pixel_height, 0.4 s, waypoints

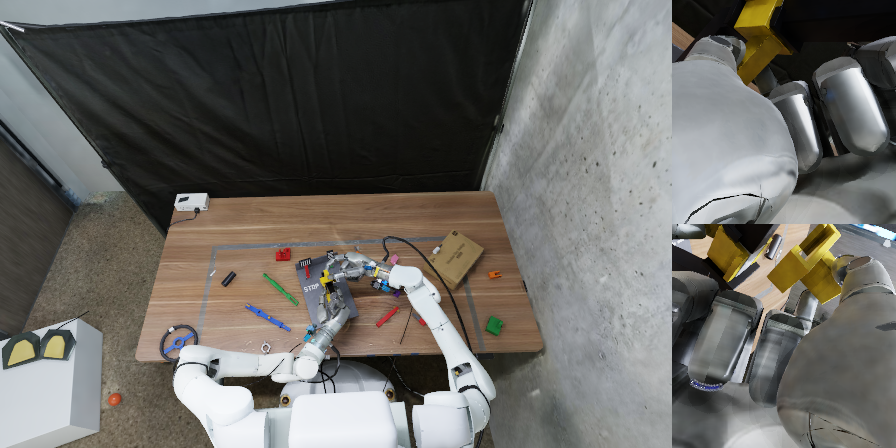R -42 1155 581, -88 24 -41, 26 -47 -84, 22, tips -39 -150 230, -39 -181 233, -13 -144 130, 6 -146 130, 25 -150 123. L -46 1257 576, -29 -22 93, 96 -3 29, 11, tips -32 152 232, -33 171 232, -12 143 138, 9 144 134, 28 149 125. Camera 1391, -1 83 56, 100 2 0

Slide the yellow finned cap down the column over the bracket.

R329276227500501500478t500501500i500500500 L329288134500500500489t500500500i500500500
